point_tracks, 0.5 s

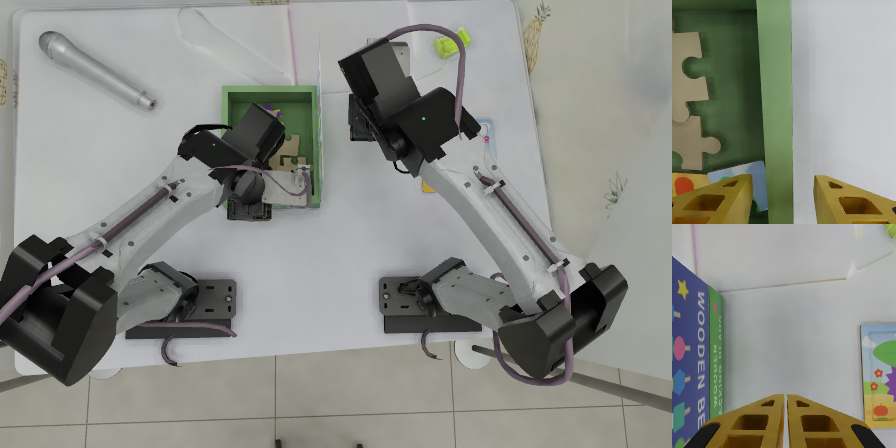R 65 -176 710, -4 -34 94, 100 -1 4, 0. L -129 -44 806, 12 16 98, 1 99 -16, 29. Camera 859, 7 -16 -98
0: (389.5, 121.3, 0.597)
1: (371.4, 110.9, 0.709)
2: (384.2, 110.9, 0.710)
10: (240.6, 182.4, 0.689)
11: (262.6, 212.9, 0.802)
12: (263.0, 185.5, 0.810)

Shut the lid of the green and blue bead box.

0: (362.8, 120.3, 0.587)
1: (348.5, 109.8, 0.699)
2: (361.6, 109.8, 0.700)
10: (151.7, 176.8, 0.646)
11: (215.5, 197.8, 0.749)
12: (209.4, 169.0, 0.755)
